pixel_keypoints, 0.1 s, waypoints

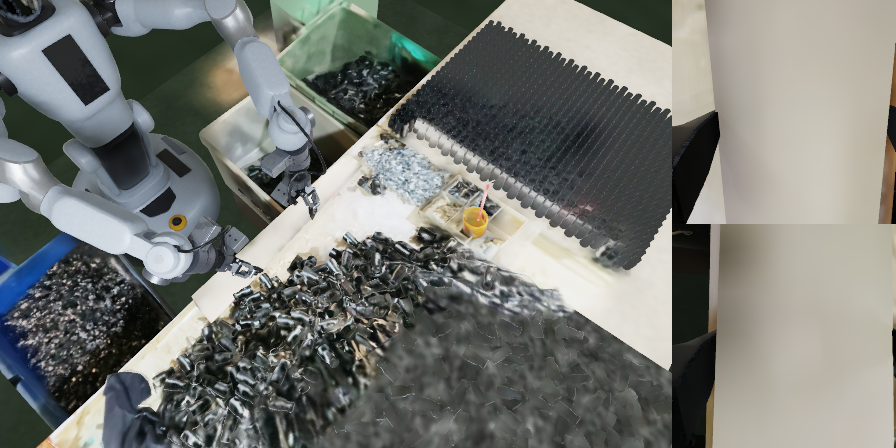R -224 100 1161, 40 14 90, 75 51 -41, 78. L -94 -37 1227, 3 62 78, -75 -50 43, 78. Camera 1095, 0 -45 -89

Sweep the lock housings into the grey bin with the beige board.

R387552501403539503431574497 L461434499452466501480494496
